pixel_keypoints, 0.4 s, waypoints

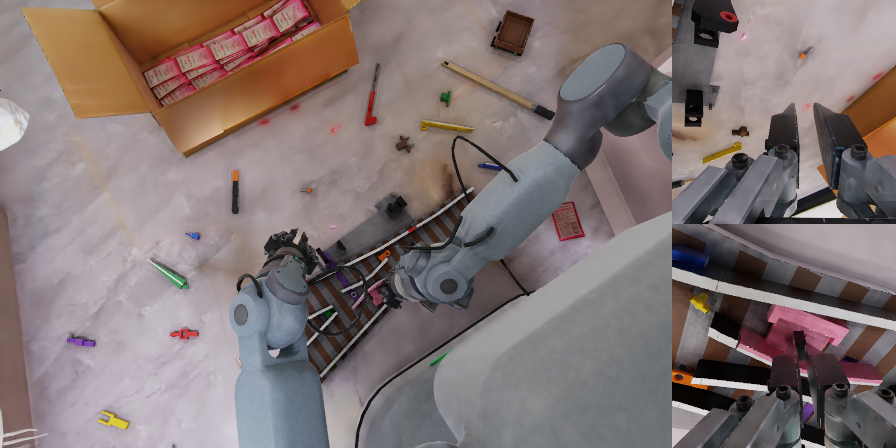R 96 143 1054, -27 22 94, -40 86 -32, 7. L -69 18 912, 7 -34 94, -86 -50 -12, 12. Camera 1089, 0 -25 -97

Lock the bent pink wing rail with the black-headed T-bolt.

R565582502544592499544605501 L455552500458509501470518500
